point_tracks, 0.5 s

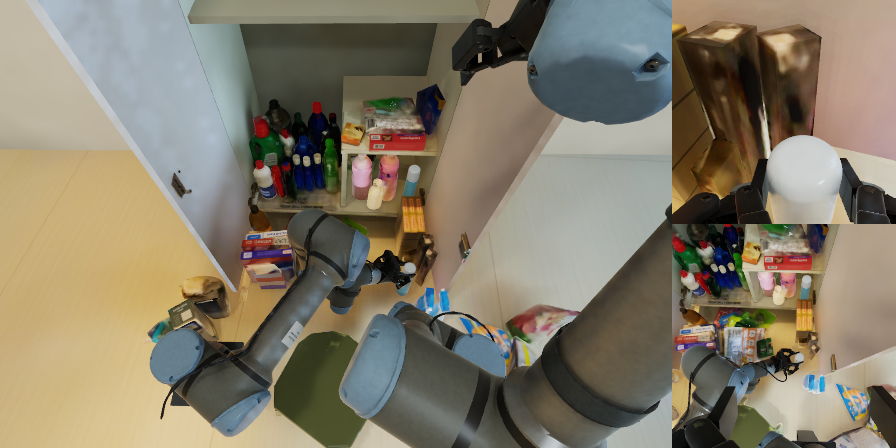R 212 -190 475, 1 7 100, 100 -1 -1, 88. L 277 173 1382, 82 -1 57, 35 79 -50, 48. Camera 1474, -2 -53 -85
0: (551.8, 20.6, 0.355)
1: (457.0, 78.7, 0.476)
2: (539.9, 77.9, 0.475)
10: (385.5, 272.2, 1.313)
11: (413.2, 277.4, 1.365)
12: (405.1, 262.1, 1.399)

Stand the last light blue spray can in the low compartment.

10: (376.7, 254.0, 1.288)
11: (398.1, 247.3, 1.367)
12: (392.9, 242.5, 1.378)
